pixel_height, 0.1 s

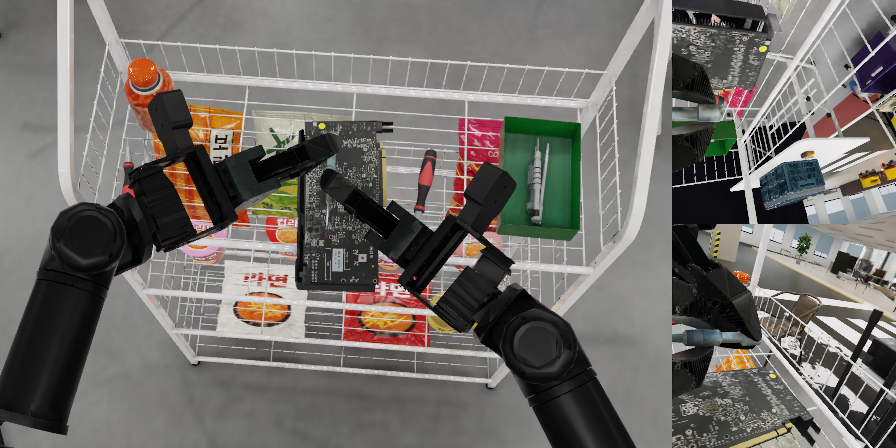R -4 974 421, -61 38 69, 50 87 -4, 15. L -6 975 469, 75 41 51, 49 -87 -3, 15. Camera 1090, 0 94 35, 100 0 0

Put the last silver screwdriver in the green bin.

R332181115500500500485 L331146115500500500517
